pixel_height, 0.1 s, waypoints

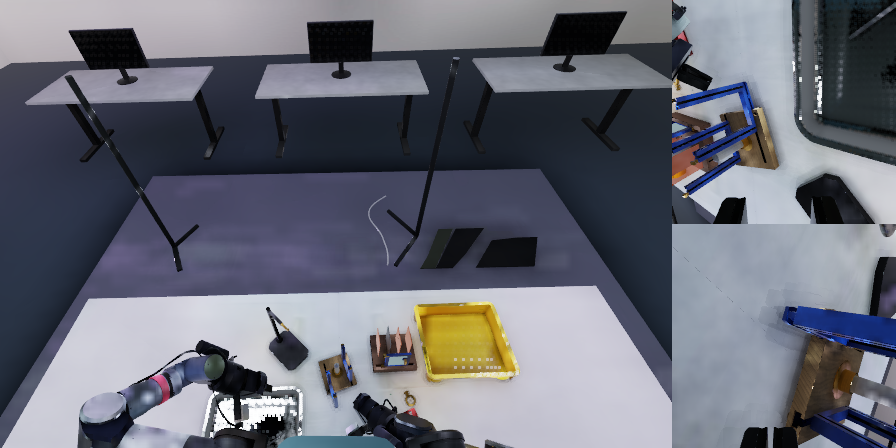R 32 1294 329, -54 64 54, -45 -77 46, 0. L -267 1127 327, 57 82 0, -82 57 1, 29. Camera 1337, -2 73 69, 100 3 0

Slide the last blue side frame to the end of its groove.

R357408042500501499501 L265390210500500500501
